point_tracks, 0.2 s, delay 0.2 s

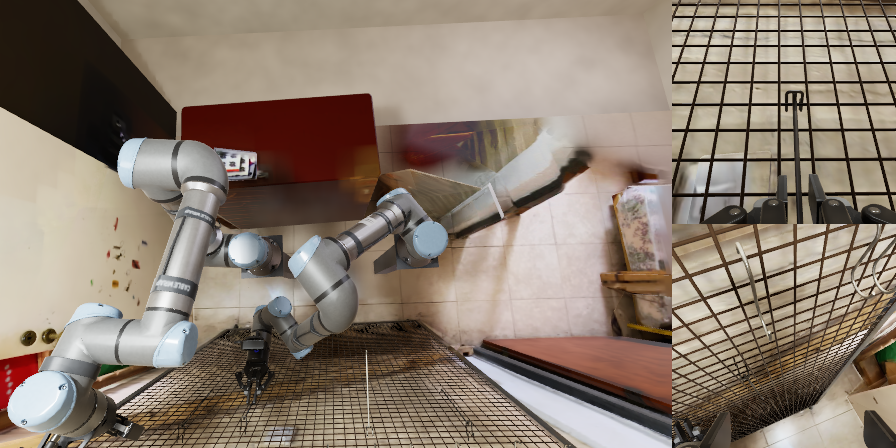R -481 438 734, -17 59 79, -94 -34 6, 88. L -267 559 1062, 2 71 -70, -100 3 0, 18. Camera 2401, 0 -20 -98
0: (94.1, 416.8, 0.639)
1: (138.6, 433.1, 0.731)
2: (94.3, 414.8, 0.737)
10: (257.2, 362.2, 1.146)
11: (245.7, 400.3, 1.062)
12: (257.8, 400.0, 1.062)

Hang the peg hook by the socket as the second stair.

0: (94.1, 416.7, 0.639)
1: (138.6, 433.1, 0.731)
2: (94.4, 414.7, 0.737)
10: (256.1, 364.1, 1.138)
11: (247.5, 402.5, 1.054)
12: (254.0, 402.3, 1.054)
